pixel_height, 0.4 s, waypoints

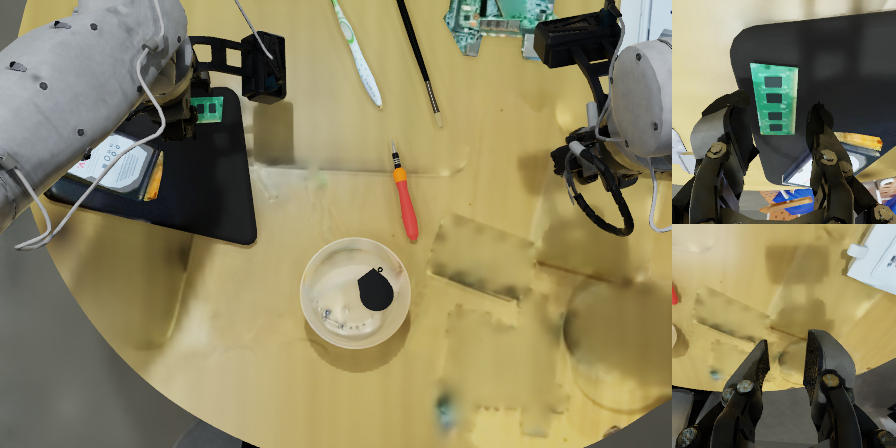R 248 720 145, 0 100 0, 98 0 20, 28. L -170 822 231, 0 100 0, 5 0 -100, 41. Camera 851, 0 99 12, 100 0 0

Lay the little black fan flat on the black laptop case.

R584167131500500500501 L190113066500494499501
